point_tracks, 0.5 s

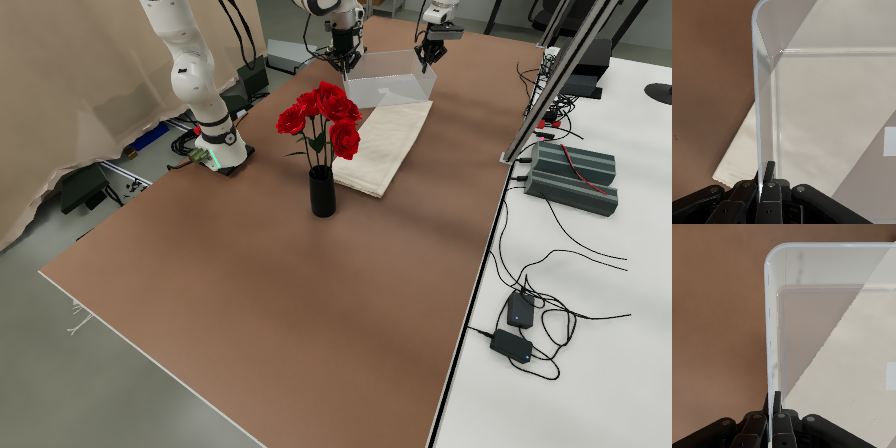R 37 -586 1106, 9 57 82, 99 -16 0, 3. L 359 -626 1125, -6 58 81, -99 7 -12, 4. Camera 779, -2 -58 -81
0: (343.3, 43.8, 1.008)
1: (342.5, 77.4, 1.106)
2: (348.3, 76.4, 1.106)
10: (434.9, 36.1, 1.028)
11: (421.9, 69.6, 1.124)
12: (427.4, 69.6, 1.126)

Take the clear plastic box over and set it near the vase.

0: (343.7, 43.7, 1.010)
1: (343.2, 77.2, 1.108)
2: (348.2, 76.3, 1.108)
10: (435.0, 36.1, 1.028)
11: (417.3, 69.7, 1.121)
12: (432.2, 69.7, 1.128)
